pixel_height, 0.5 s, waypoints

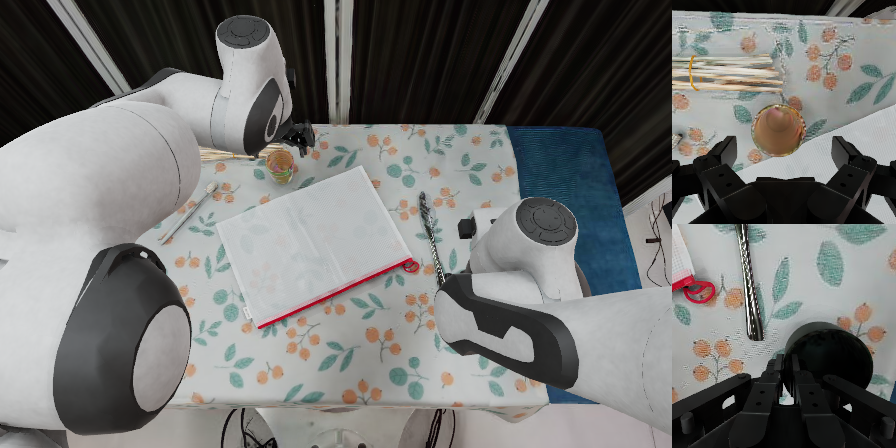R 249 811 200, 1 100 -1, 100 -1 5, 6. L -114 770 468, 2 100 5, 100 -2 1, 85. Camera 873, 0 93 38, 100 0 0

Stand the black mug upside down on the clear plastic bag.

R471278127499500525494 L281179122540540460501
